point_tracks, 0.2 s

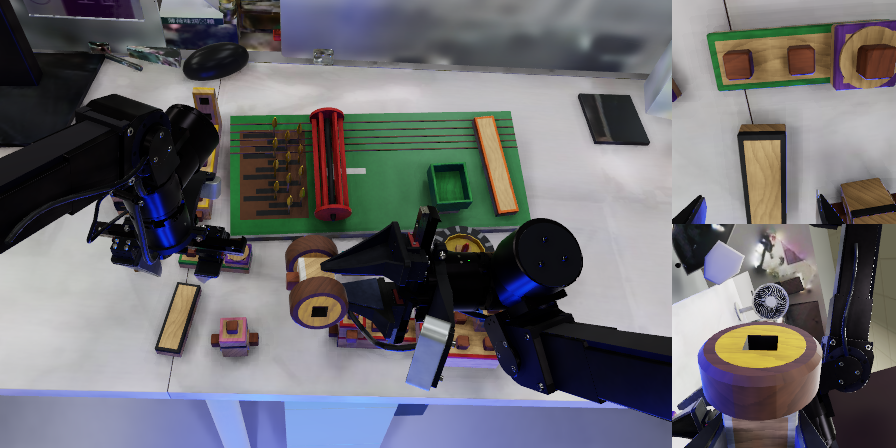R -4 52 547, -99 -2 -17, 12 -78 -62, 31. L -190 61 718, -4 57 82, 99 13 -5, 53. Camera 700, 5 -57 -82
0: (454.2, 280.2, 0.567)
1: (328.4, 298.3, 0.562)
2: (334.8, 259.1, 0.531)
10: (159.8, 217.0, 0.620)
11: (209.5, 277.8, 0.717)
12: (151.6, 269.5, 0.720)

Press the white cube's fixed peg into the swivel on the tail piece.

0: (454.2, 280.2, 0.567)
1: (330.3, 286.9, 0.553)
2: (332.8, 271.5, 0.541)
10: (159.1, 218.4, 0.620)
11: (207.1, 279.8, 0.717)
12: (148.7, 271.0, 0.720)
